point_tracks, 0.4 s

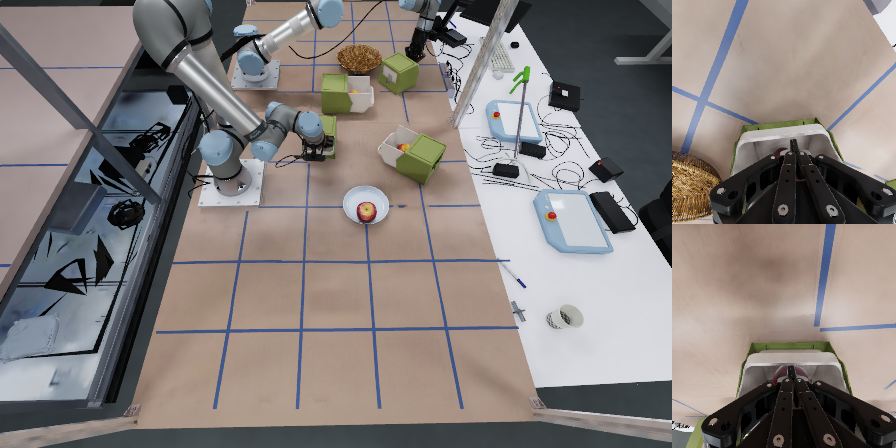R -73 -332 1262, 4 -1 100, -100 -6 4, 0. L 391 -828 1539, -20 72 67, 57 64 -52, 0. Camera 1005, 0 -49 -87
0: (316.3, 139.8, 1.142)
1: (321.5, 147.5, 1.262)
2: (316.8, 147.3, 1.262)
10: (418.6, 41.6, 1.459)
11: (411.2, 68.1, 1.534)
12: (408.6, 66.8, 1.544)

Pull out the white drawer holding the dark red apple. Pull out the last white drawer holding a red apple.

0: (314.2, 153.6, 1.113)
1: (319.7, 160.1, 1.233)
2: (315.0, 159.9, 1.234)
10: (423.3, 40.4, 1.472)
11: (418.7, 66.3, 1.558)
12: (416.0, 65.0, 1.568)
